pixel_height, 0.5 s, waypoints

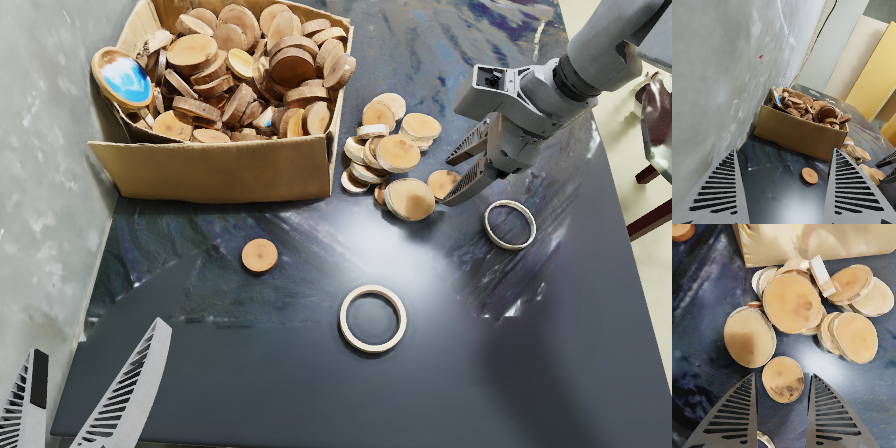R 223 566 355, -25 97 5, 21 1 98, 70. L -192 405 63, -4 34 94, 93 -32 16, 119. Camera 592, 6 90 43, 100 -6 0

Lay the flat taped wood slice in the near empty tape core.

R450181021500499500499 L097347188500500500499
